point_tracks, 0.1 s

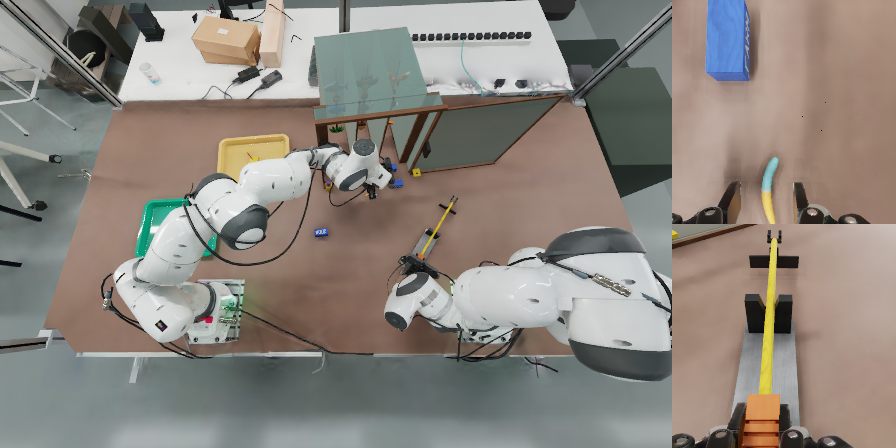R 329 138 1010, 45 -40 80, 83 53 -20, 22. L 155 -141 1121, 20 28 94, 13 94 -31, 38. Camera 1051, -2 -32 -95
0: (412.7, 276.0, 0.914)
1: (414.3, 256.0, 1.014)
2: (423.9, 261.9, 1.006)
10: (369.0, 179.9, 1.008)
11: (372.4, 198.0, 1.112)
12: (370.1, 186.1, 1.130)

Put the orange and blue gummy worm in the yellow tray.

0: (412.7, 276.0, 0.915)
1: (416.8, 257.5, 1.012)
2: (421.3, 260.3, 1.008)
10: (369.0, 180.7, 1.018)
11: (372.6, 198.5, 1.121)
12: (370.7, 186.5, 1.139)
